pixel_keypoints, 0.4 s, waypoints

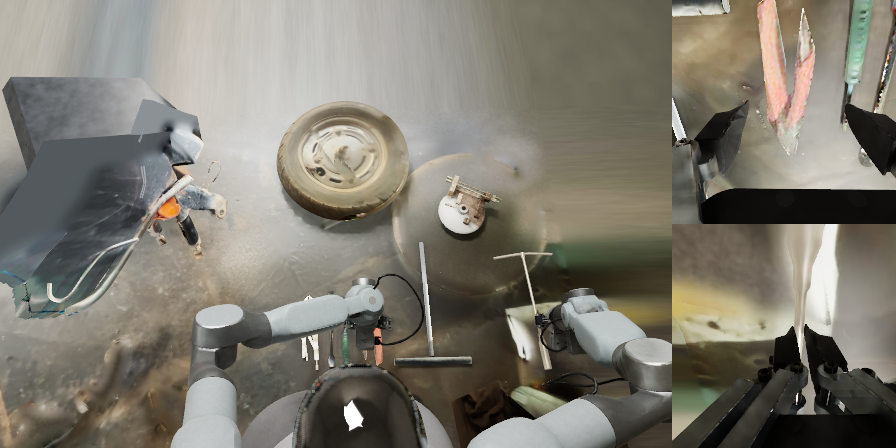R 589 286 1520, 0 25 97, -100 7 -2, 8. L 93 299 1508, 10 36 93, -100 2 10, 75. Camera 1612, 0 -37 -93

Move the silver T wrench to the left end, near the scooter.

R715640495702644495695645495 L530642493515653494550655493
